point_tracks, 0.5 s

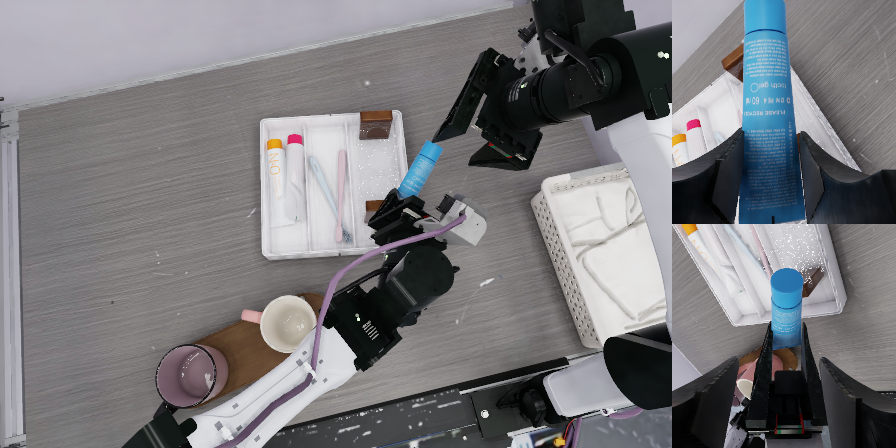R 161 -104 563, -32 -4 95, 85 43 30, 57. L 104 -36 650, 27 -82 50, 82 46 33, 39. Camera 774, -2 -28 -96
0: (527.1, 129.2, 0.450)
1: (436.5, 130.0, 0.552)
2: (481.3, 158.6, 0.575)
10: (388.5, 270.0, 0.590)
11: (419.9, 209.5, 0.659)
12: (389.8, 190.6, 0.640)

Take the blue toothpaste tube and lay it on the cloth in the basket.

0: (527.2, 129.2, 0.450)
1: (436.4, 129.9, 0.551)
2: (481.3, 158.7, 0.575)
10: (398.0, 263.9, 0.572)
11: (421.7, 192.9, 0.627)
12: (411.0, 186.5, 0.621)
